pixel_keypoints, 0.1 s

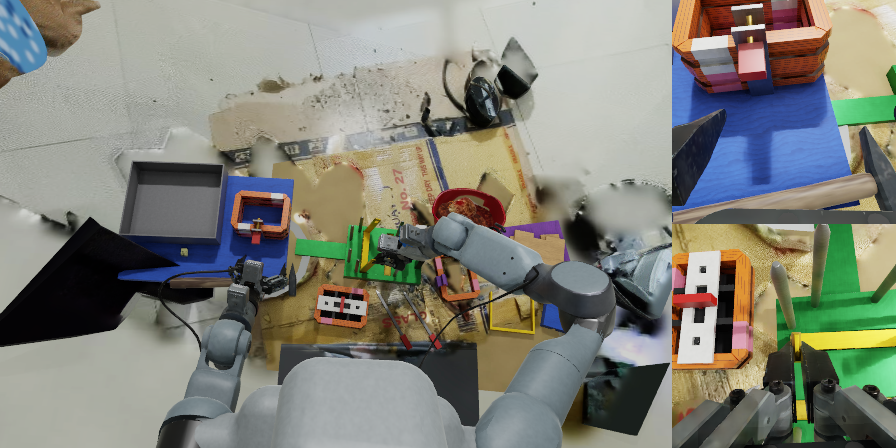R 107 104 1434, -56 26 78, 10 -92 39, 5. L -180 90 1328, 16 -54 83, 98 18 -7, 101. Camera 1518, 1 -33 -95

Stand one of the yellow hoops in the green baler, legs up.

R568540502539559503540550501
